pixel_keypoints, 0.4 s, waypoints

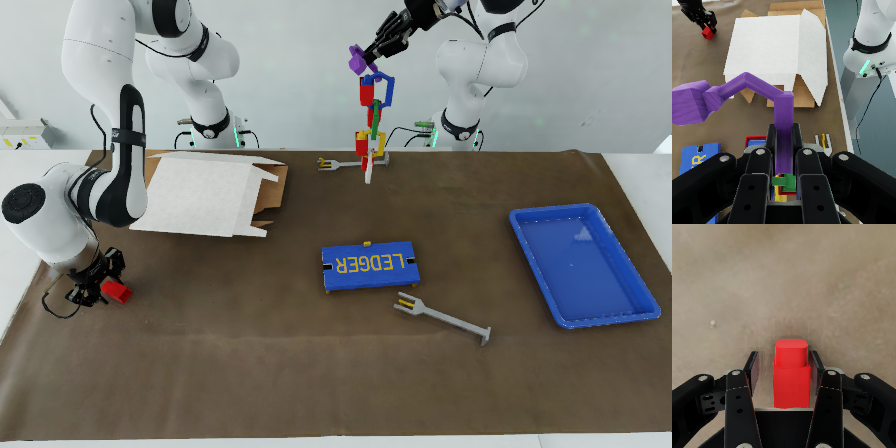R -525 157 925, -6 57 82, 41 -74 54, 48. L 69 -349 823, -72 46 52, 1 -74 67, 14. Camera 876, 2 -58 -82

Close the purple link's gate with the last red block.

R255560504271615505289582501 L580187500532247495533254506
